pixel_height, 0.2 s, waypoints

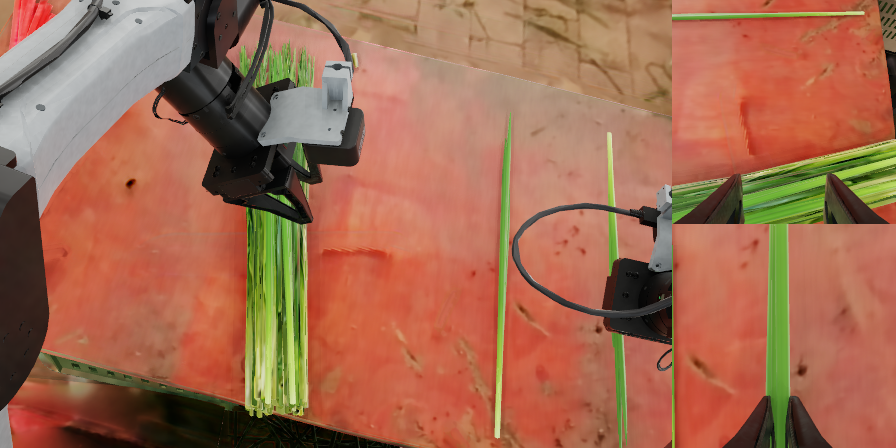R 375 632 293, 3 91 41, 99 3 -16, 9. L 42 547 347, 62 77 -14, -19 -3 -98, 42. Camera 718, 11 86 50, 99 -13 0

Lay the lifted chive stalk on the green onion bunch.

R631270131511486495498 L305190175501500499501
